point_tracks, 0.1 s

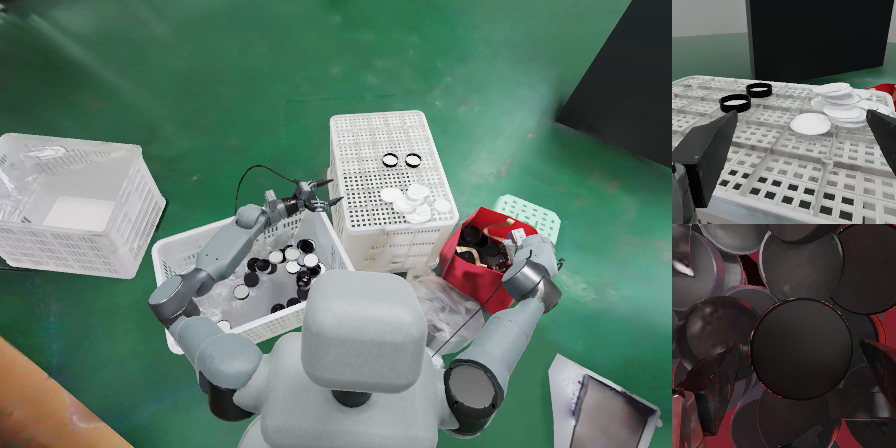R 644 173 1507, 6 32 95, 97 -23 2, 73. L 3 -117 1298, 90 -35 25, 43 76 -48, 78. Camera 1496, 2 -54 -84
0: (514.6, 261.7, 1.393)
1: (491.2, 271.6, 1.506)
2: (514.4, 265.9, 1.508)
10: (303.6, 201.2, 1.269)
11: (343.3, 199.7, 1.275)
12: (330.6, 178.5, 1.322)

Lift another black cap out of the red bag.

0: (514.5, 261.7, 1.393)
1: (491.0, 271.6, 1.506)
2: (514.6, 265.9, 1.508)
10: (303.5, 201.1, 1.269)
11: (343.3, 199.5, 1.275)
12: (330.6, 178.5, 1.322)
